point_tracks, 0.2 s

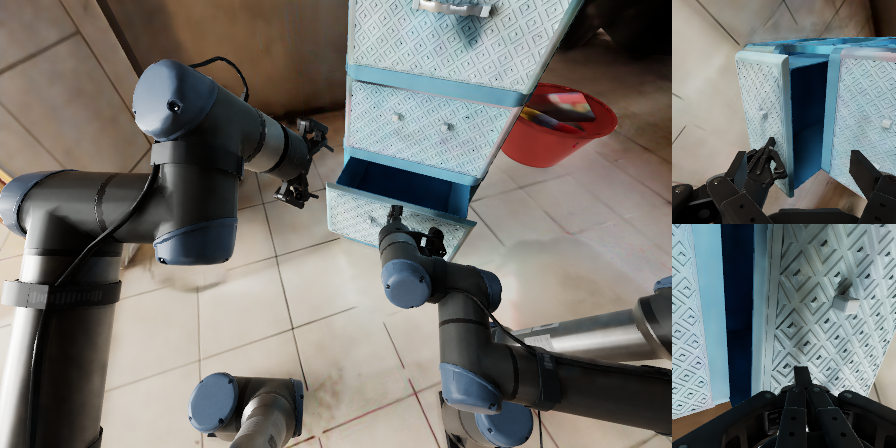R 146 -13 727, 11 -37 92, -6 92 38, 0. L -27 -99 537, 42 6 91, 32 -95 -9, 87. Camera 973, 0 -62 -79
0: (395.1, 238.1, 0.616)
1: (391.7, 215.5, 0.723)
2: (390.6, 222.5, 0.731)
10: (286.2, 156.2, 0.428)
11: (330.7, 146.8, 0.532)
12: (313.6, 199.6, 0.541)

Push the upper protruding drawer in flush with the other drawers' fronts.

0: (395.2, 238.3, 0.617)
1: (391.7, 215.6, 0.723)
2: (390.7, 222.7, 0.731)
10: (286.1, 156.1, 0.428)
11: (330.7, 146.8, 0.532)
12: (313.6, 199.6, 0.541)
